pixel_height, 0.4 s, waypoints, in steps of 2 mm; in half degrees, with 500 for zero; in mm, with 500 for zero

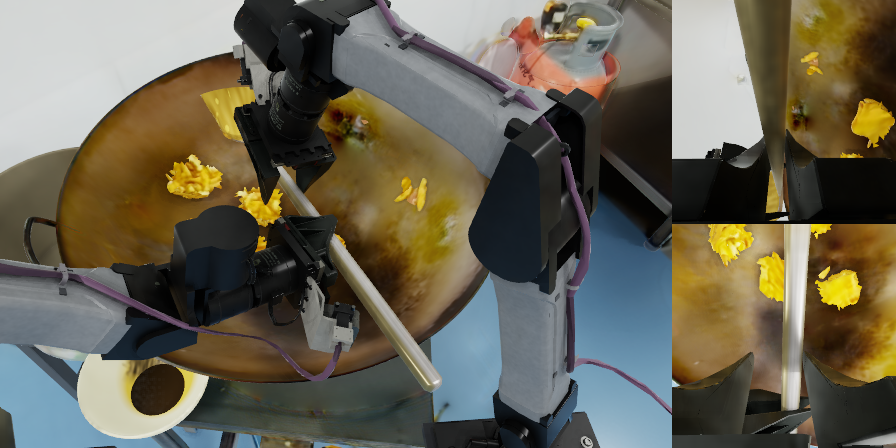R -56 462 441, -33 93 17, 84 20 50, 50. L 10 470 381, 80 24 55, -19 97 -14, 12. Camera 1418, 3 77 64, 100 -4 0

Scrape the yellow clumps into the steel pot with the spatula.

R296173492502500498501 L329226476502500500488
